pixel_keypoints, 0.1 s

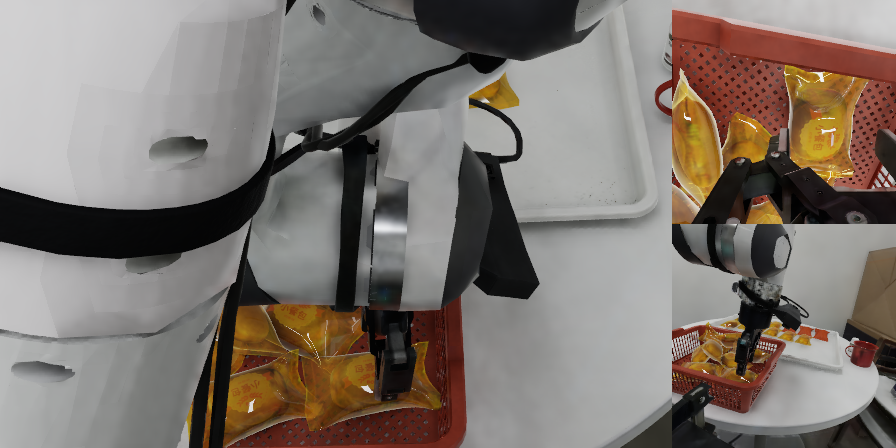R 38 116 930, -1 66 75, 13 74 -65, 68. Camera 855, -12 -64 -76

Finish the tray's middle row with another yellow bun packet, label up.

R551607543536669537551786543
